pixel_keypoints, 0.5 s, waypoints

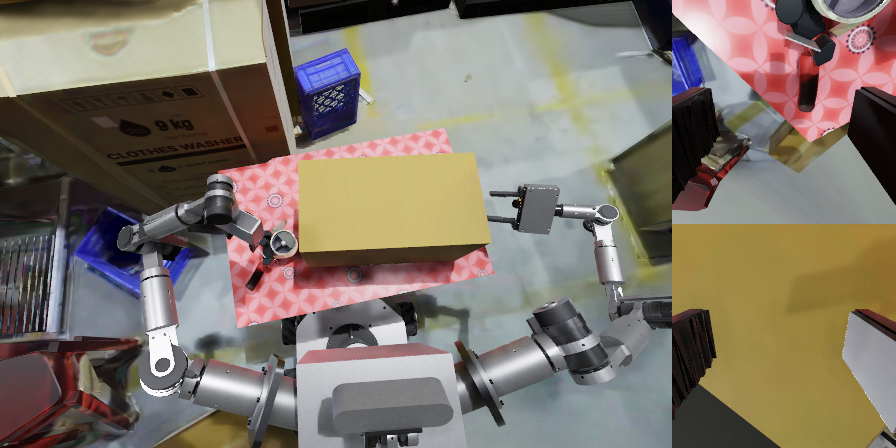R 489 -55 976, -95 -9 30, 4 92 39, 72. L -273 48 912, -11 44 89, 88 45 -12, 72. Camera 1116, 0 -28 -96

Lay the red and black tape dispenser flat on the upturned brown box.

R699478500658451498653496502 L413556649433580636408560637
